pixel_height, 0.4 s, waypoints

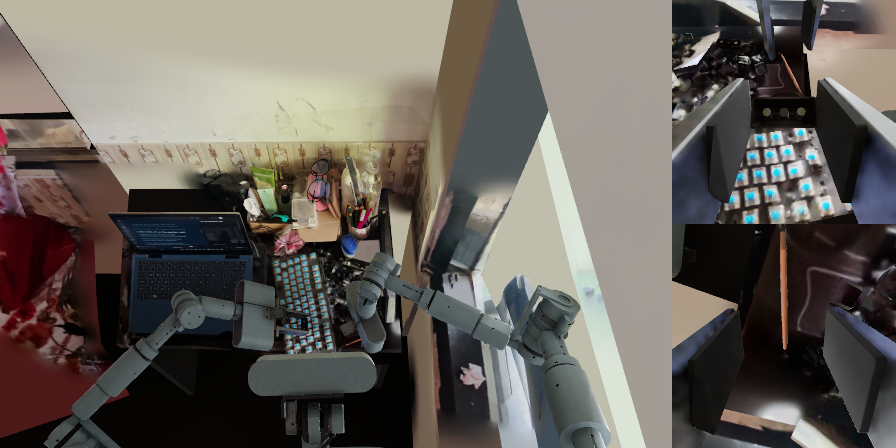R 64 1348 404, 0 100 -1, -35 1 94, 46. L -90 1274 407, 81 59 2, 3 -1 -100, 35. Camera 1397, 0 88 48, 100 0 0

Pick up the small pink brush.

R362335045501500499493 L302324124500500500493
